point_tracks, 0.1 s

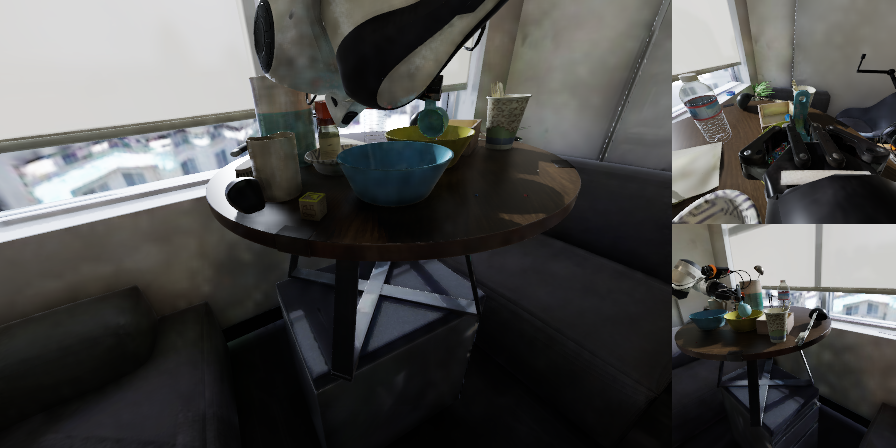R 181 -249 505, 76 -14 63, 64 32 -70, 22. Camera 171, -7 -88 -47
0: (391.1, 81.5, 0.429)
1: (421.1, 94.5, 0.520)
2: (440.4, 93.9, 0.490)

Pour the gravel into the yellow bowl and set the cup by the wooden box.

0: (411.9, 39.4, 0.427)
1: (438.1, 84.7, 0.515)
2: (447.2, 84.3, 0.501)
